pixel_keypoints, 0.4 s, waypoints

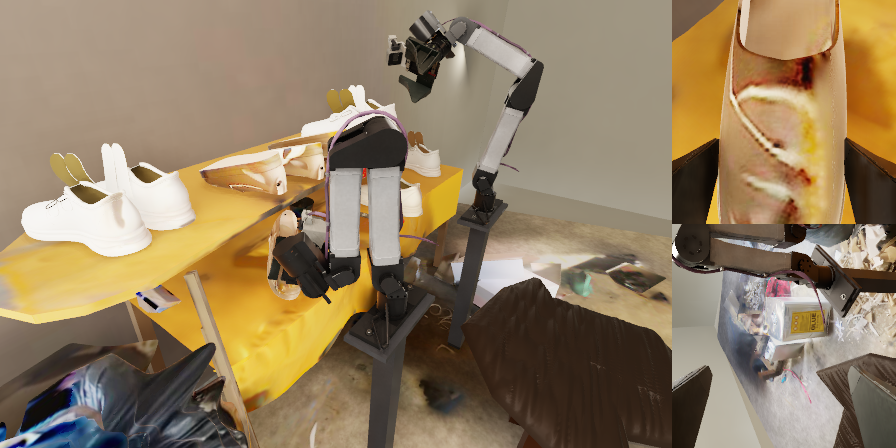R 214 -369 980, -63 67 -40, -1 51 86, 86. L -115 99 903, -35 -28 89, 91 15 40, 74. Camera 615, 0 -88 -47

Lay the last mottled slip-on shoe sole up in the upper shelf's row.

R607257505595250487583311486 L478558591490536570474521603
